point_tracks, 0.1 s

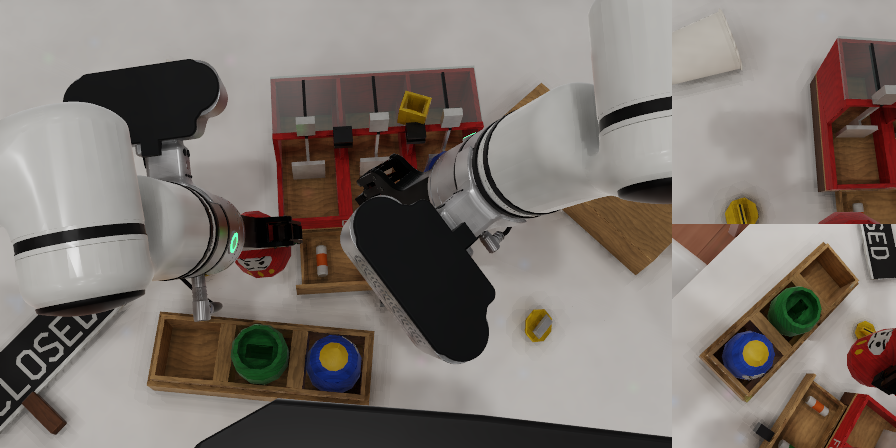R 46 -1 615, -27 15 95, -61 -79 -5, 52. L -72 12 661, 13 4 99, 99 -9 -12, 52. Camera 764, 0 -36 -93
0: (455.4, 194.5, 0.501)
1: (419.6, 257.4, 0.616)
2: (366.1, 187.5, 0.613)
10: (213.6, 233.6, 0.542)
11: (293.7, 233.9, 0.656)
12: (213.6, 241.2, 0.665)

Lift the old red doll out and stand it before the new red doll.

0: (420.7, 191.1, 0.513)
1: (378.0, 234.9, 0.627)
2: (367.9, 199.7, 0.630)
10: (135.5, 272.6, 0.525)
11: (217.4, 264.9, 0.639)
12: (183.6, 269.2, 0.645)
